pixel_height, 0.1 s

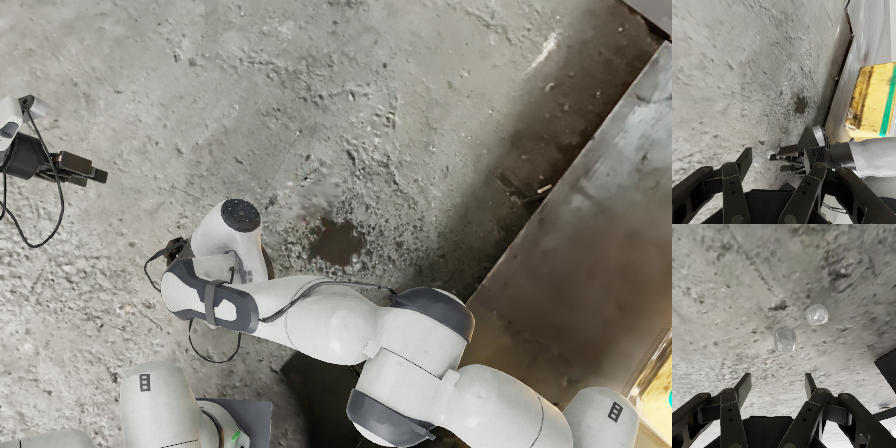R -311 1628 238, -44 87 -23, 48 1 -88, 70. L -437 1450 412, 70 70 -10, 70 -71 -10, 69. Camera 1760, 0 98 22, 100 0 0

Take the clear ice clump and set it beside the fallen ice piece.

R182291135499499499501 L093179310500500500499
